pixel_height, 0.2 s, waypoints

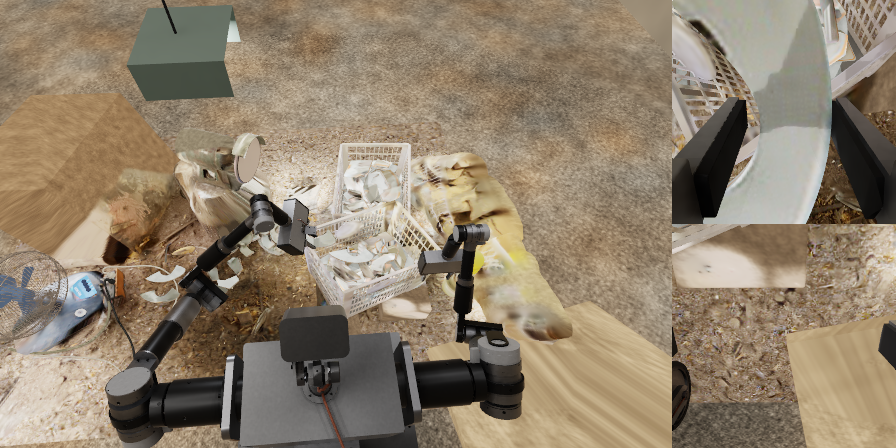R 348 1204 520, -1 100 -4, 100 1 7, 82. L -79 1059 588, 43 90 10, -8 15 -99, 33. Camera 1576, 0 85 53, 100 0 0

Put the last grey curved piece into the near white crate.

R435278372500500500500 L315241511499501500467
